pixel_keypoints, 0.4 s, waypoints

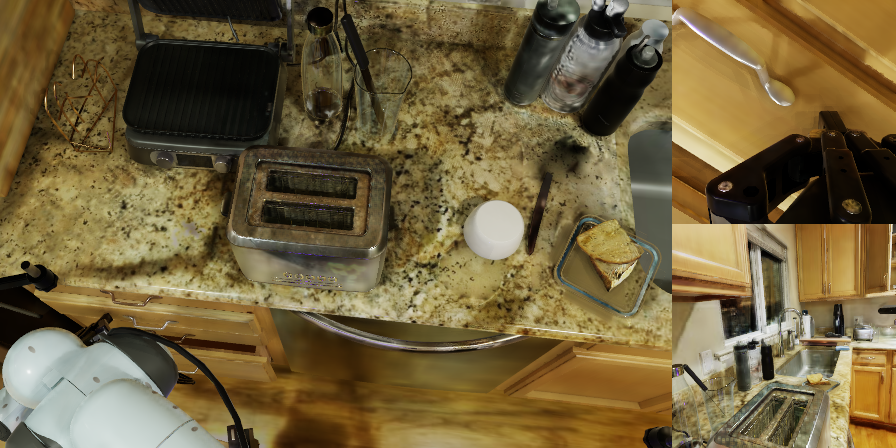R -512 214 1355, 23 -41 89, -86 35 38, 1. Camera 1056, 0 -41 -91

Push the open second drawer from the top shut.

R241690505276642505272645503
